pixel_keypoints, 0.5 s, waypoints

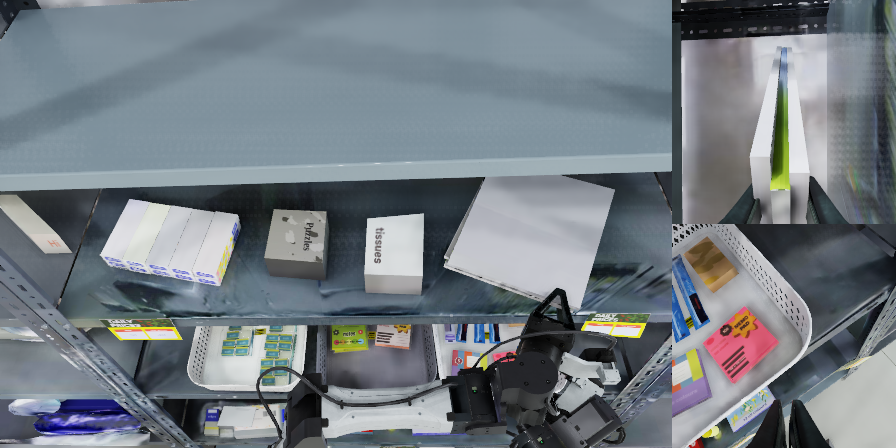R 417 336 1058, 33 -13 93, 83 51 -22, 6. L 342 118 863, 44 -76 48, 9 57 82, 20. Camera 1240, -8 -60 -79

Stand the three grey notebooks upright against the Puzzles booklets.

R722791457703731462713738466 L681688474696584467697575485
